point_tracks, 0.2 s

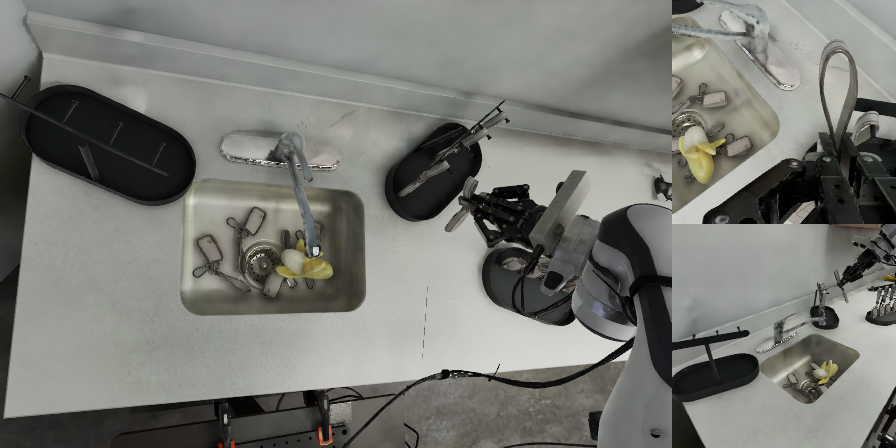R 237 -44 772, -72 -40 57, 62 -73 27, 10. Camera 1018, 36 -16 -92
0: (533.4, 226.4, 0.704)
1: (463.4, 205.5, 0.768)
2: (472.3, 193.6, 0.776)

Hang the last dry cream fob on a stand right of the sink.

0: (542.8, 215.4, 0.790)
1: (480.5, 191.0, 0.843)
2: (485.7, 185.0, 0.851)
